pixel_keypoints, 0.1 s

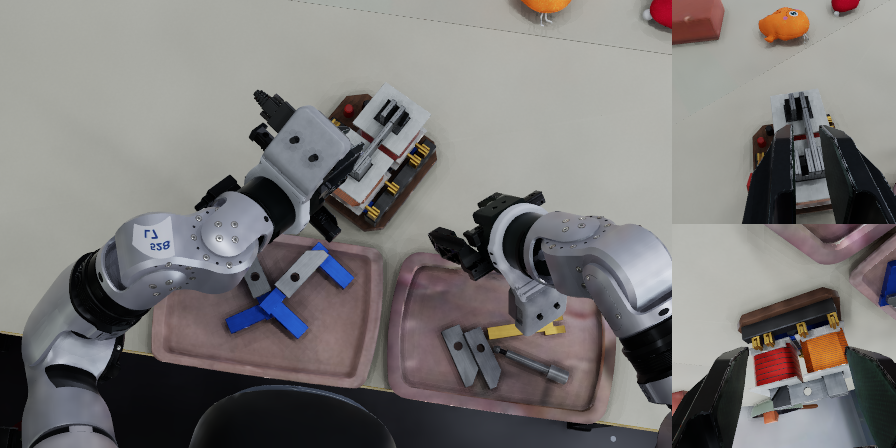R 117 -2 849, -40 -16 90, -83 48 -29, 55. L 10 -71 803, 60 -52 61, 72 69 -12, 15. Camera 916, 0 -25 -97

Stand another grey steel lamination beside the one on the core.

R707524511657477511599528510 L409492491517413490486366491
